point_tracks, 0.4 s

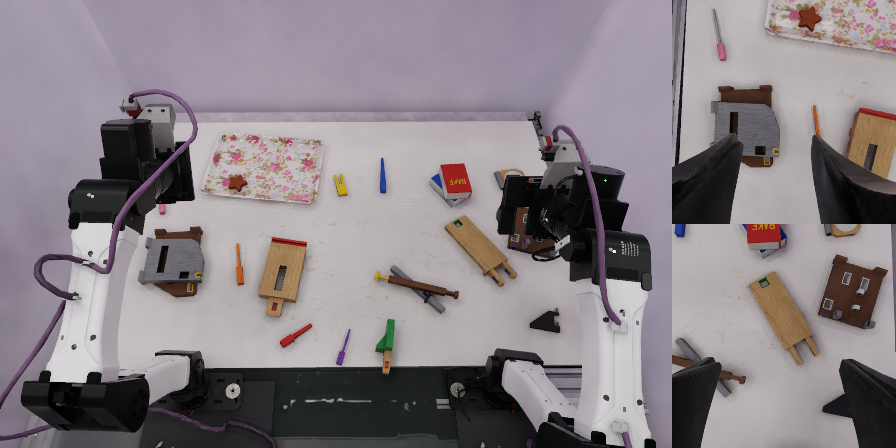R 338 -20 790, -1 -36 93, 100 -1 0, 86. L -294 -74 808, -7 -33 94, 100 -4 6, 53. Camera 952, 0 -53 -85
0: (559.6, 239.7, 0.678)
1: (497.6, 212.9, 0.790)
2: (557.4, 212.6, 0.790)
10: (152.3, 201.7, 0.695)
11: (193.6, 182.4, 0.810)
12: (152.6, 183.7, 0.805)

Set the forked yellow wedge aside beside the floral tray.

0: (559.7, 239.7, 0.678)
1: (497.7, 212.9, 0.790)
2: (557.4, 212.6, 0.790)
10: (178.3, 176.8, 0.725)
11: (210.7, 155.0, 0.837)
12: (171.2, 158.0, 0.830)
